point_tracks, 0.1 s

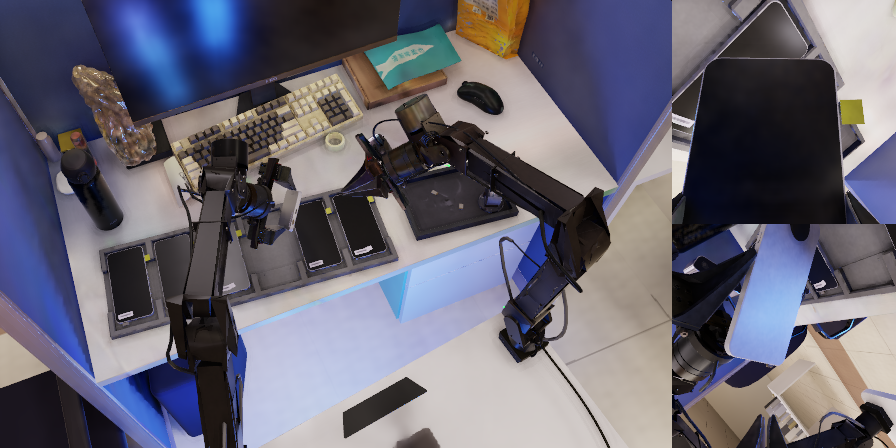R 20 -61 1162, -85 41 33, 52 72 45, 3. L -94 -29 1246, 51 12 85, 24 -97 -1, 76. Camera 1209, -1 -52 -86
0: (406.1, 161.2, 1.122)
1: (344.0, 185.7, 1.157)
2: (350.4, 195.1, 1.167)
10: (249.3, 199.5, 1.143)
11: (293.6, 184.9, 1.246)
12: (281.7, 232.9, 1.246)

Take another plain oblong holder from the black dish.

0: (413.8, 153.1, 1.135)
1: (355.3, 185.0, 1.170)
2: (365.2, 194.7, 1.186)
10: (252.3, 202.1, 1.144)
11: (291.1, 191.5, 1.252)
12: (276.4, 230.7, 1.254)
